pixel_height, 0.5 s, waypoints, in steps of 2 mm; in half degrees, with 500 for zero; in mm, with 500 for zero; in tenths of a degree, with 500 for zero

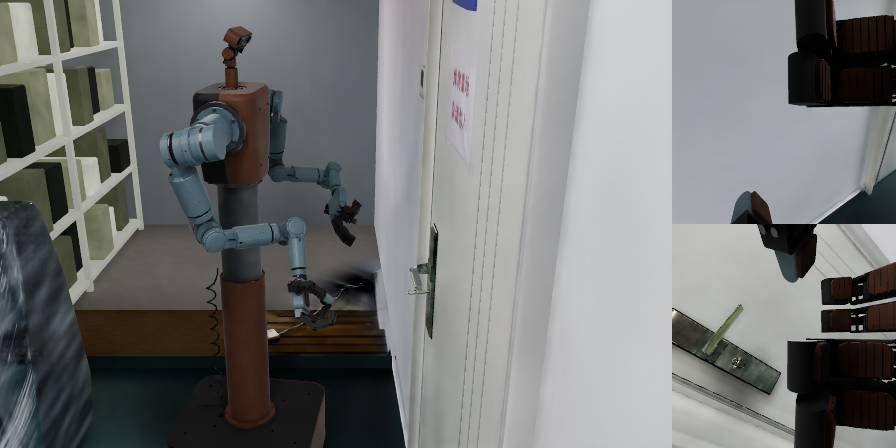R -9 834 1593, 96 -17 -22, -12 -97 19, 23, tips -73 -78 104, -73 -109 110, -51 -121 109, -14 -82 62, 5 -92 53. L 80 859 2349, 87 45 21, 18 10 -98, 147, tips -81 47 121, -118 210 87, -92 222 82, -12 82 61, 8 92 53. Base. Camera 1792, 0 34 94, 100 0 0

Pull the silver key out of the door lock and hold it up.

R333309479500500500501t500500500i500501500m500501500l500500500 L356225466500500500500r500500500 B522511513
